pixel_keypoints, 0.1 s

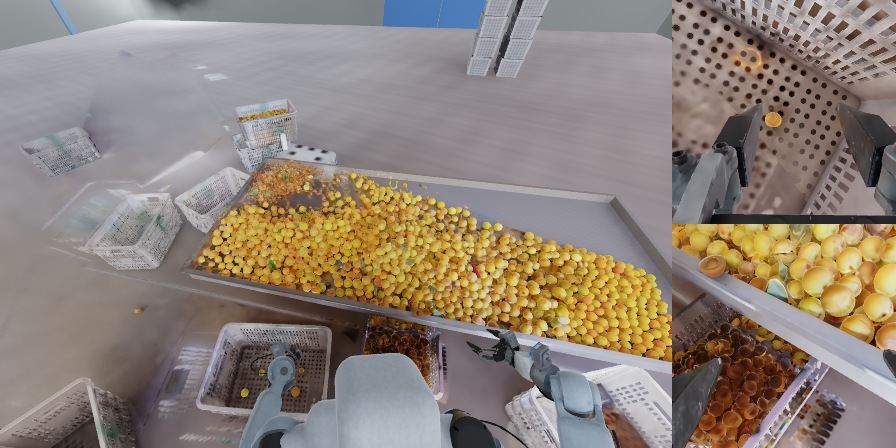R 514 407 958, -37 -10 92, 90 -31 32, 101. L -194 602 1201, -1 29 96, 87 -46 15, 49. Camera 1504, -2 -70 -72

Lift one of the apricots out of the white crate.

L457706534466700526455711523
